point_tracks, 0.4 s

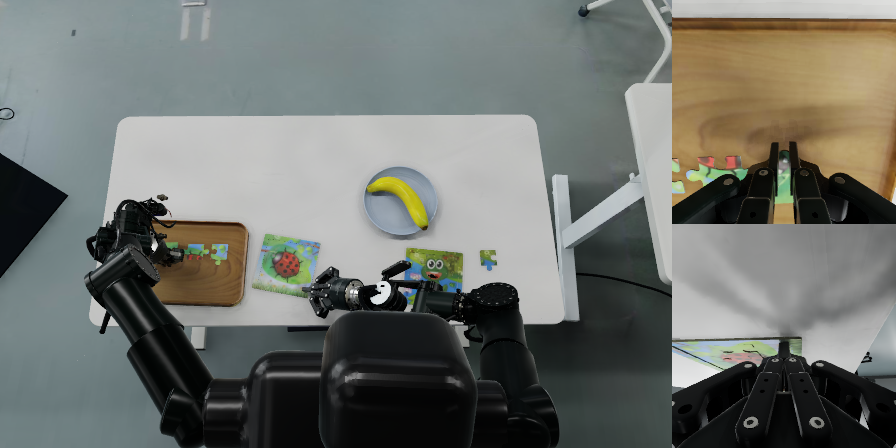R -72 167 1294, -71 3 71, -27 91 -31, 0. L -430 97 1299, 0 32 95, -100 -3 1, 11. Camera 1296, 0 -32 -95
0: (341.5, 293.6, 1.209)
1: (308.7, 286.6, 1.297)
2: (306.4, 294.1, 1.290)
10: (150.0, 249.3, 1.186)
11: (160.2, 262.0, 1.300)
12: (172.3, 262.3, 1.299)

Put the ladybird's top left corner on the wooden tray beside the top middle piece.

0: (343.5, 294.4, 1.213)
1: (311.5, 287.7, 1.303)
2: (309.2, 295.2, 1.297)
10: (152.7, 250.1, 1.198)
11: (164.7, 262.9, 1.311)
12: (172.5, 263.1, 1.311)
